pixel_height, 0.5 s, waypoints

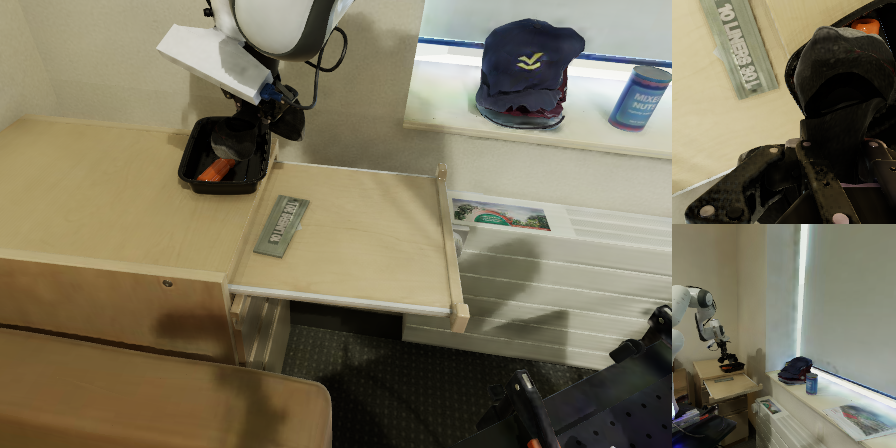R -108 339 611, -8 96 28, -87 -20 45, 25. Camera 483, 4 67 74, 100 -5 0

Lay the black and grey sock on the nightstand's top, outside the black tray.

R193124144507457501475
